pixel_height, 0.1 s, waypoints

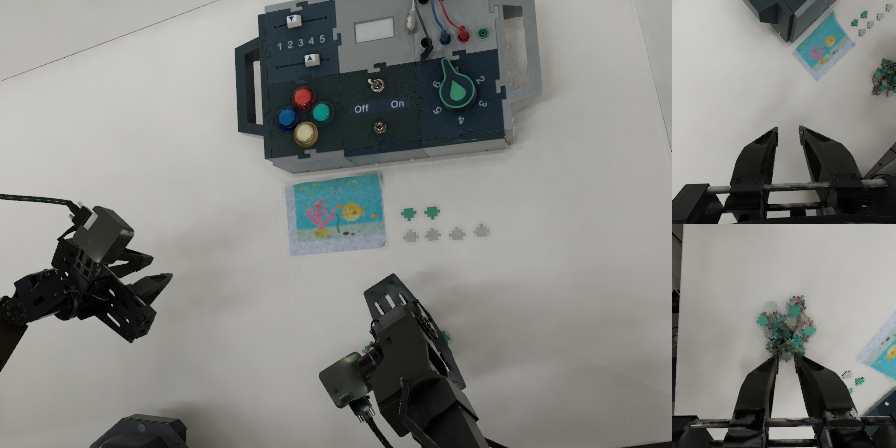R -135 821 -82, -10 99 -6, -55 0 84, 20. L -465 722 0, 23 94 24, 78 -3 -63, 30. Camera 859, -29 95 7, 96 29 0

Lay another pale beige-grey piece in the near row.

R425331039504452502494 L154272137500500501500
